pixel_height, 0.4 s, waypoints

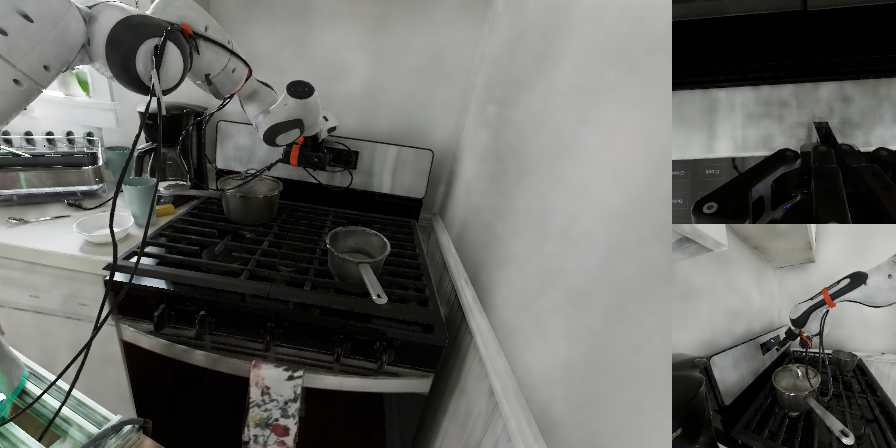R -37 291 1092, 13 73 68, -98 -1 20, 0. Camera 473, 5 41 91, 99 -12 0

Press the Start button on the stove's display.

R314162198503500498500
